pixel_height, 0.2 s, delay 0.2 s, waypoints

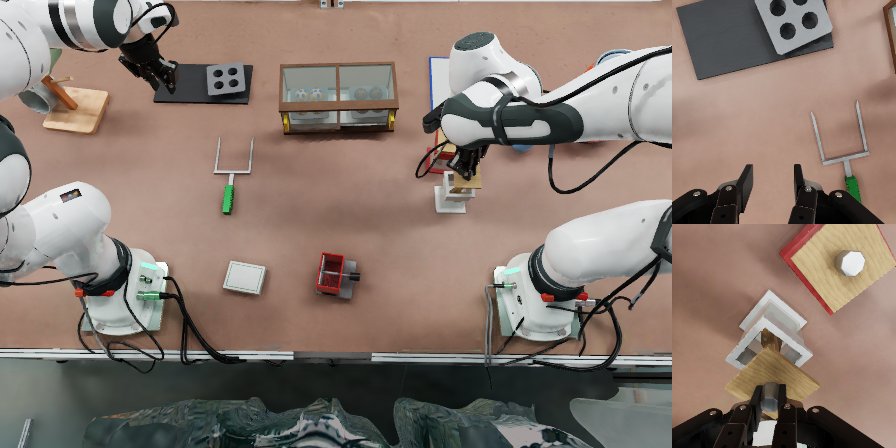R 324 871 465, 24 94 -25, 75 -2 66, 18. L -434 793 666, 0 100 0, 96 0 -26, 41. Camera 1034, -1 93 36, 100 1 0

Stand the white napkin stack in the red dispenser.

R468173159499497502482 L163087241500500500499
